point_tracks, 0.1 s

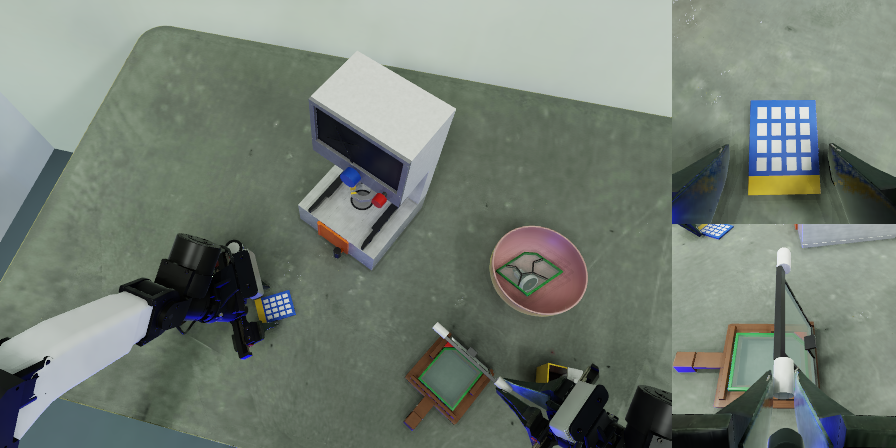R 235 227 662, -61 -24 76, 69 -62 36, 12. L -113 135 792, 56 19 81, 29 87 -41, 62. Camera 787, -1 -42 -91
0: (596.0, 440.4, 0.571)
1: (500.5, 398.3, 0.656)
2: (513.6, 380.9, 0.667)
10: (210.7, 301.5, 0.695)
11: (272.9, 329.9, 0.775)
12: (261.4, 283.3, 0.809)

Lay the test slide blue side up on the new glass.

0: (595.8, 440.5, 0.571)
1: (501.5, 396.7, 0.657)
2: (512.3, 382.4, 0.666)
10: (210.9, 301.6, 0.695)
11: (273.0, 329.3, 0.776)
12: (261.5, 283.4, 0.808)
